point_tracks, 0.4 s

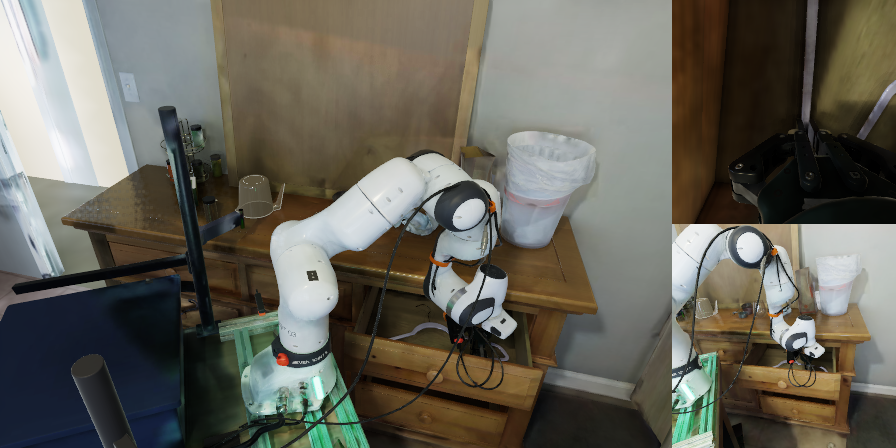R 415 401 1343, 4 82 58, 3 -58 82, 10. Camera 817, 0 -85 -52
0: (479.6, 330.1, 1.274)
1: (474.8, 361.3, 1.331)
2: (472.6, 353.0, 1.356)

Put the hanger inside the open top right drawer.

0: (479.9, 329.4, 1.273)
1: (475.7, 362.8, 1.323)
2: (472.4, 350.4, 1.360)
